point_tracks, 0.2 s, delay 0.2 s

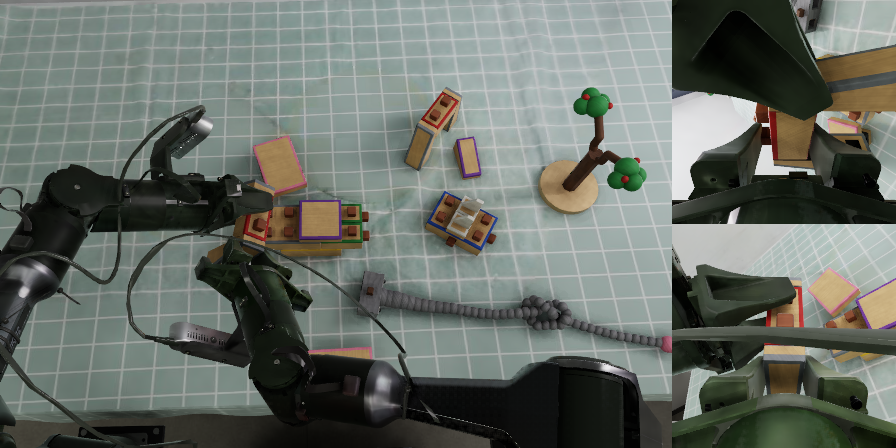R -115 36 702, -33 -52 79, 78 33 54, 31. L -105 -23 715, 75 -1 66, -63 26 73, 43. Camera 856, 0 -38 -93
0: (265.7, 314.7, 0.607)
1: (225.8, 246.4, 0.688)
2: (261.0, 258.8, 0.716)
10: (163.4, 205.2, 0.636)
11: (240.9, 213.1, 0.738)
12: (266.8, 199.0, 0.692)

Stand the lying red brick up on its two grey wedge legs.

0: (265.8, 314.6, 0.606)
1: (236.7, 249.8, 0.695)
2: (250.5, 254.7, 0.706)
10: (163.5, 205.4, 0.636)
11: (238.1, 214.8, 0.743)
12: (270.1, 197.4, 0.687)
